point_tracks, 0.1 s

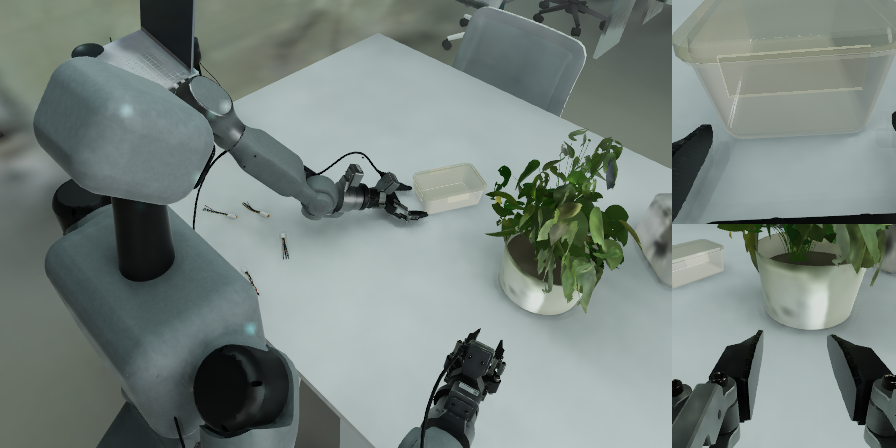R 275 207 969, 49 -39 78, 85 38 -35, 41. L 224 -59 1429, 89 5 45, 30 69 -66, 100. Camera 999, 0 -70 -72
0: (468.5, 379.7, 0.876)
1: (472.7, 331.0, 0.979)
2: (505.1, 346.5, 0.958)
10: (381.7, 198.7, 1.375)
11: (429.5, 217.2, 1.390)
12: (411.4, 187.5, 1.469)

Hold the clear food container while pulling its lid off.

0: (468.5, 379.7, 0.876)
1: (473.0, 331.2, 0.979)
2: (504.7, 346.3, 0.958)
10: (381.8, 197.9, 1.376)
11: (429.6, 216.5, 1.391)
12: (411.4, 186.5, 1.470)
